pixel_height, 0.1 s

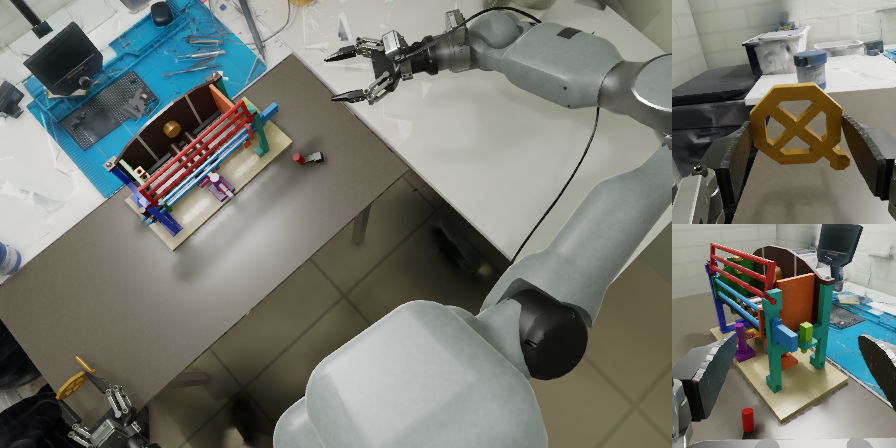R -9 861 509, -97 17 -16, -16 0 99, 80. L -463 983 -33, -76 10 65, 65 6 76, 57. Camera 1074, 0 96 26, 100 0 0

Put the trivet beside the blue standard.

R331079212 L076366116488510530460
